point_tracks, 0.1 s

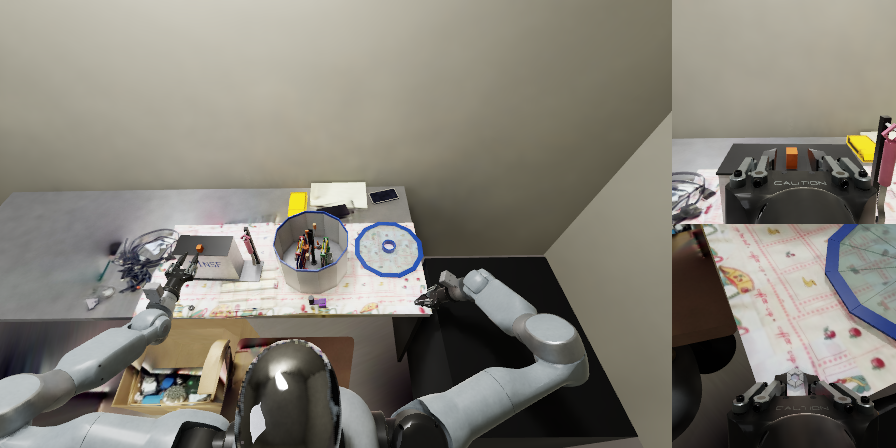R 324 309 1232, -47 38 80, 40 -71 57, 20. L -519 110 1118, 5 -63 78, 100 2 -4, 39. Camera 1164, -2 -64 -77
0: (439.9, 295.9, 1.136)
1: (416.4, 306.2, 1.220)
2: (418.9, 297.5, 1.244)
10: (177.0, 280.1, 1.025)
11: (199.8, 254.7, 1.117)
12: (183.8, 254.3, 1.120)

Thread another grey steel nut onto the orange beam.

0: (440.2, 295.6, 1.136)
1: (417.2, 303.6, 1.226)
2: (418.5, 299.3, 1.237)
10: (177.0, 280.1, 1.025)
11: (200.0, 254.7, 1.117)
12: (183.6, 254.3, 1.120)
